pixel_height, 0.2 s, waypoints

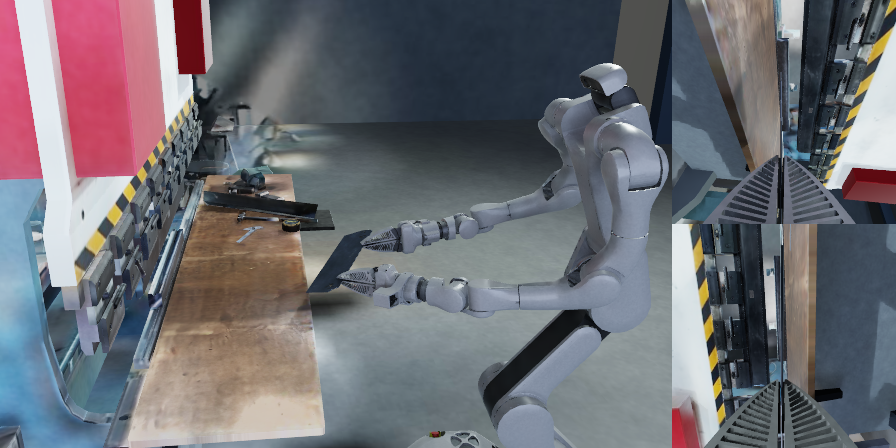R 92 757 1889, -96 10 -24, 11 99 -3, 3. L 18 758 1638, -84 10 53, -10 -99 3, 3. Base. Camera 838, 0 34 94, 100 0 0

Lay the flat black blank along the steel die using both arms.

R365244081500500500497 L342278080500500500497 B504495500
